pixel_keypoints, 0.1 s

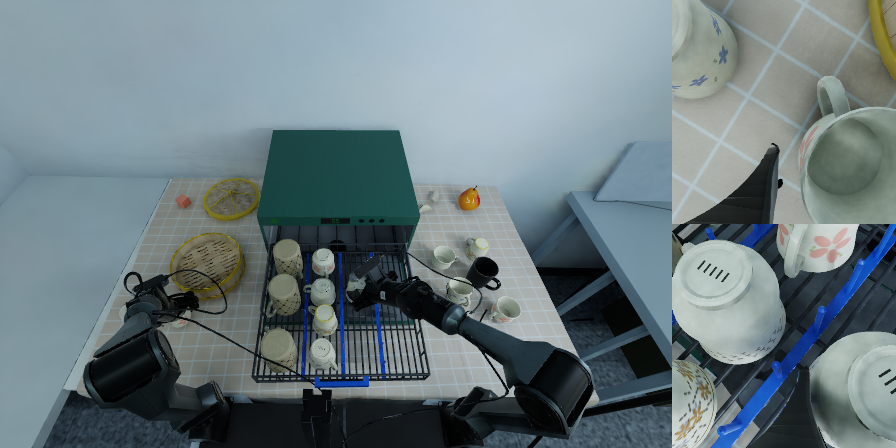R 65 170 821, -44 9 89, 76 -49 42, 64. L -458 253 869, -20 35 91, 84 -42 35, 88. Camera 897, 2 -62 -78

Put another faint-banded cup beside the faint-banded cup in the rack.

R550602500511610497537579503 L328626500354622494327642507
